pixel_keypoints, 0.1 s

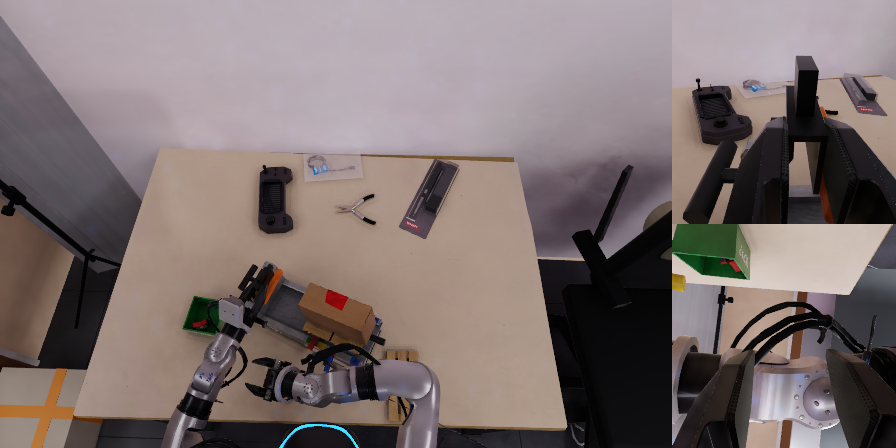R -175 316 899, -81 1 58, -25 90 -35, 42. L -171 139 962, 42 -80 43, 91 33 -27, 18. Camera 1099, -1 -48 -88

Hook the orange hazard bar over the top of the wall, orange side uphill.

R461741500421703499413743501 L396660507428592508421587504
